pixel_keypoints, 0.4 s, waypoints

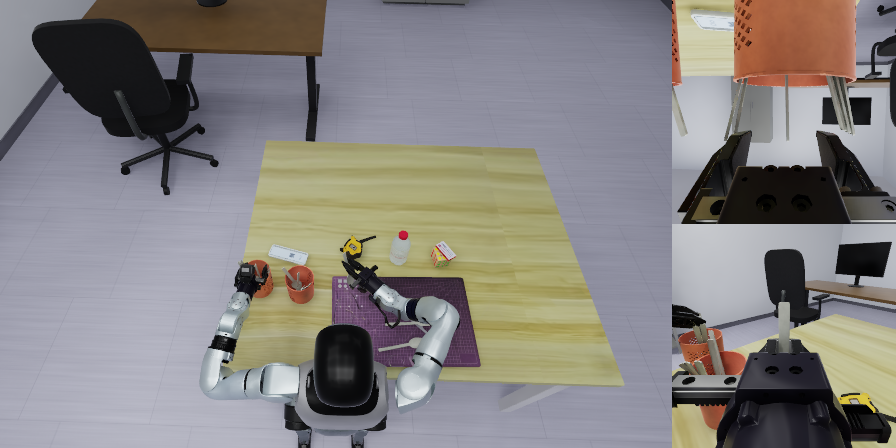R 30 112 1126, -72 -57 40, 69 -59 41, 9. L -245 130 1161, 10 -59 80, -99 -10 5, 55. Camera 1184, 1 -57 -82

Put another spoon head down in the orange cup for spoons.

R541595500508560502512554498 L435584495447539495471555475
